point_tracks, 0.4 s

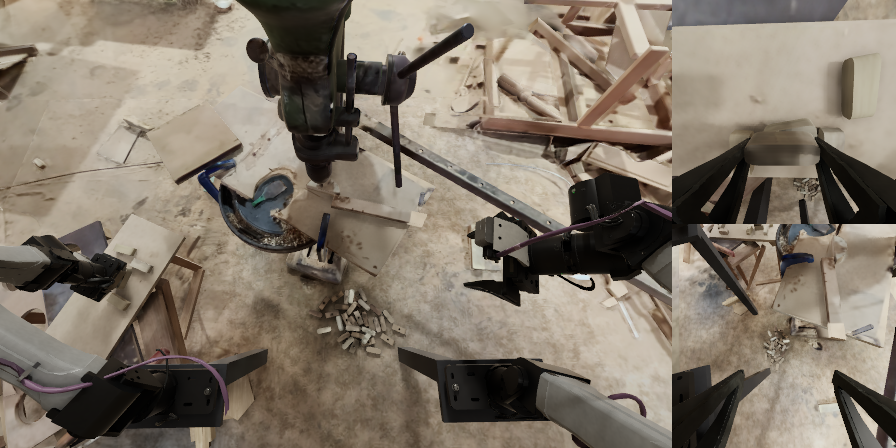R 248 64 493, -61 16 78, 24 -90 37, 88. L -637 158 789, -17 29 94, 39 -86 34, 62. Camera 612, 1 -35 -94
0: (556.5, 255.2, 0.399)
1: (472.3, 289.5, 0.473)
2: (475.6, 232.5, 0.513)
10: (85.9, 274.0, 0.676)
11: (123.7, 266.1, 0.802)
12: (104.9, 292.4, 0.775)

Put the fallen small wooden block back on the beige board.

0: (556.4, 255.1, 0.399)
1: (472.2, 289.7, 0.472)
2: (475.5, 232.3, 0.513)
10: (71.3, 269.1, 0.679)
11: (105.6, 267.4, 0.799)
12: (96.3, 280.4, 0.785)
